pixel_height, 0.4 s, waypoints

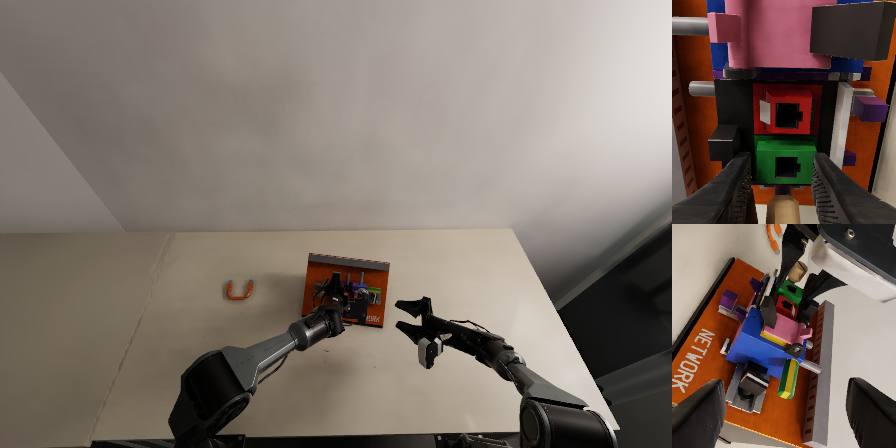R 190 746 348, -79 34 51, -14 -91 38, 70. L 15 785 421, 7 75 66, -9 66 -75, 36. Camera 926, 2 74 67, 100 -2 0

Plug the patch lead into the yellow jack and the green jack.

R400316179500500500501 L327285211497488496499
